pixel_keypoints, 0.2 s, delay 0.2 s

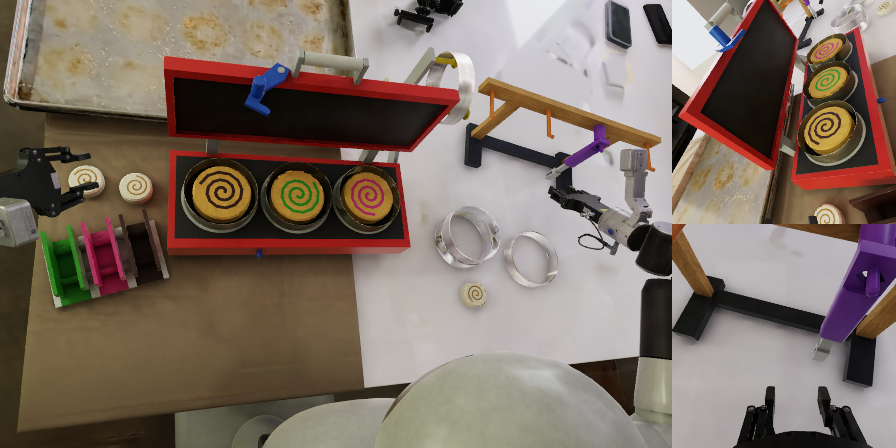R 510 -72 1034, -26 -46 85, 96 -3 28, 41. L -349 -70 632, 52 -33 79, 8 94 34, 34. Camera 864, 29 -31 -91

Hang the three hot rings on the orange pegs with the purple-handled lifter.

R772471496725429497750437497 L151461500252453501242393499
